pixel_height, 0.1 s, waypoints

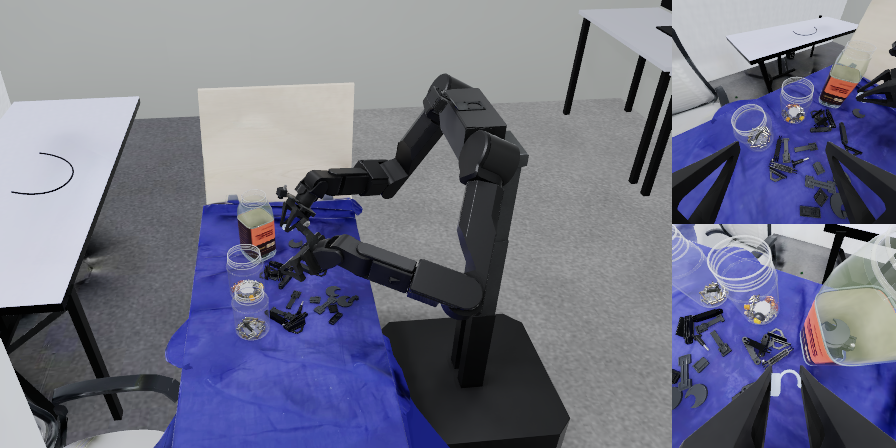R -158 1116 1619, -58 74 -35, -51 1 86, 31. L -112 1027 1332, -76 50 42, 48 0 88, 99. Camera 1260, 0 56 83, 100 0 0

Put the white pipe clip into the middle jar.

R281228153498499505493 L294259233500500500501
